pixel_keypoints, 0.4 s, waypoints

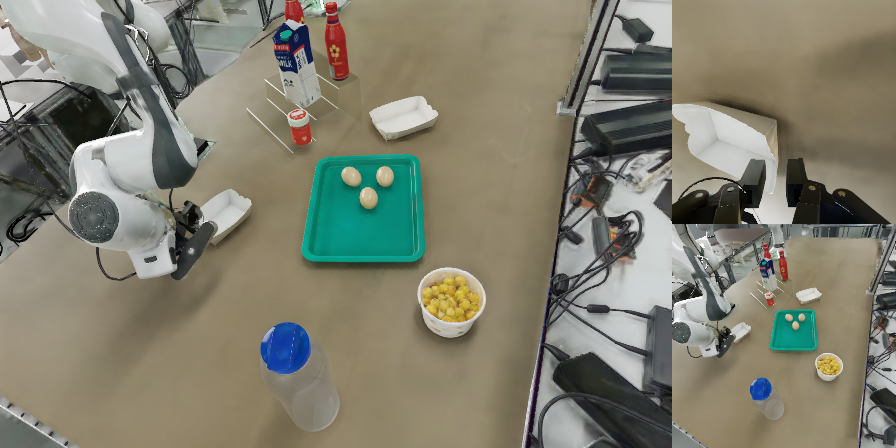R -323 24 926, 3 10 99, -51 86 -7, 19. Camera 728, -12 -64 -76

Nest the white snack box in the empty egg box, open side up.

R338511518364508515356526516
